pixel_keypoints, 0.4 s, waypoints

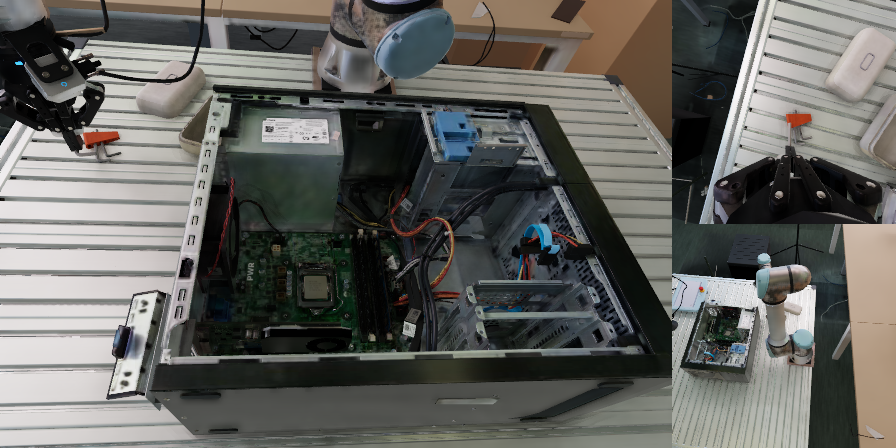R -377 -121 587, -10 59 80, 95 -18 26, 3. Camera 484, 10 -60 -80

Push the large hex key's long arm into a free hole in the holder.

R216314530246417526259414524
